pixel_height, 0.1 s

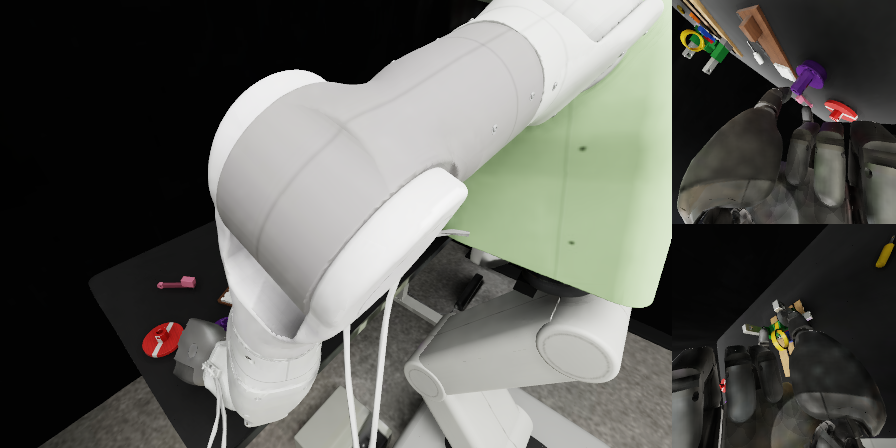R 54 352 820, -70 32 64, 65 -8 75, 29, tips -46 -77 197, -44 -113 198, -24 -79 96, -4 -83 91, 16 -88 80. L -216 494 366, -10 70 70, -99 1 -16, 30, tips -45 75 197, -44 113 197, -25 76 99, -5 79 94, 14 82 85. Camera 564, 0 57 82, 100 0 0

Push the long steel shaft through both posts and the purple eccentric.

R355159212500500500502t500499500i500500500 L222328069500500500503t500500500i500500500r500500500
